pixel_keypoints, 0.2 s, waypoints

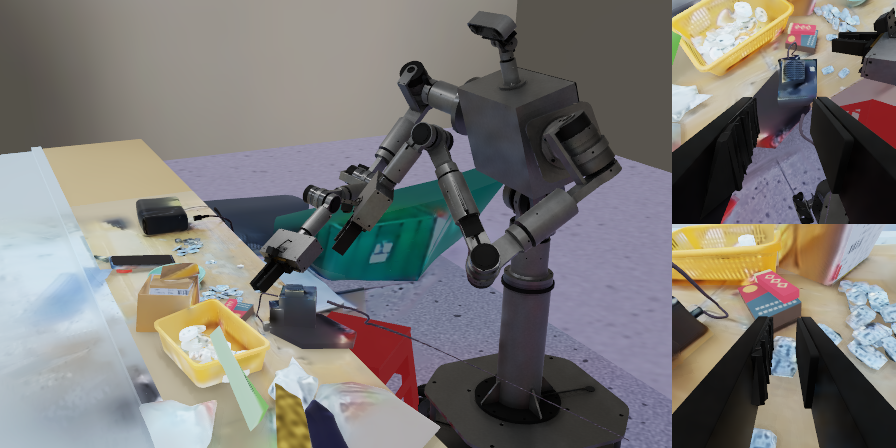R -184 148 1880, -60 68 -42, -68 -15 72, 17. L 12 41 1679, -56 76 33, 9 -34 94, 38. Camera 831, 0 -94 -34

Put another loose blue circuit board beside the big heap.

R435539506412594505403589500 L538464501507521499505533503
